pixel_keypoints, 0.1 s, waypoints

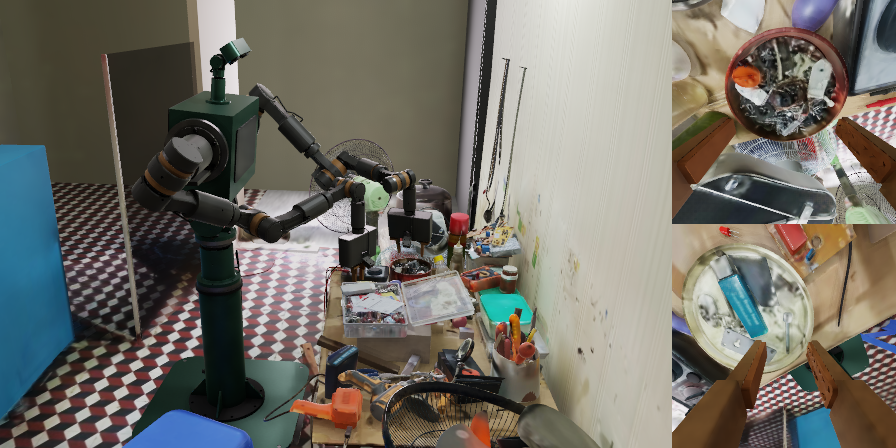R 68 164 1985, 1 94 33, -63 27 -73, 28. L 250 91 2165, 8 85 52, -93 -13 35, 72. Camera 939, 0 -94 -34

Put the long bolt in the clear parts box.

R520551511523602509516607514 L573495500561537500587543500
